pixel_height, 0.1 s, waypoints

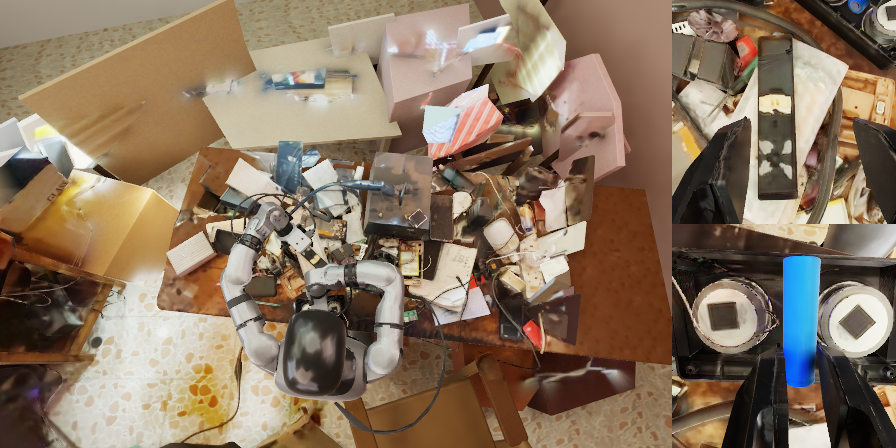R -39 1048 82, 3 96 -27, -99 -1 -12, 17. L -88 975 230, 43 80 -42, -69 -1 -73, 58. Camera 1096, 1 95 31, 100 -1 0

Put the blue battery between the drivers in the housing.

R320303034500500499483 L303252120500500500499
